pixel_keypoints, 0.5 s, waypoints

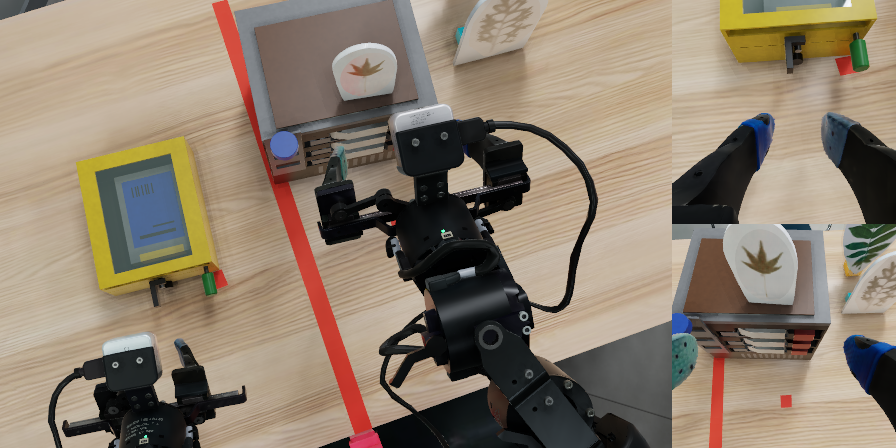R 54 -70 625, -20 -68 71, 97 -24 5, 92. L -177 128 739, -15 -54 83, 98 -18 6, 32. Camera 817, 0 -22 -98

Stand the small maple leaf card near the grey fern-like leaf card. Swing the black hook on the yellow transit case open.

R585492506486370506612332505 L319812516344663508298679509
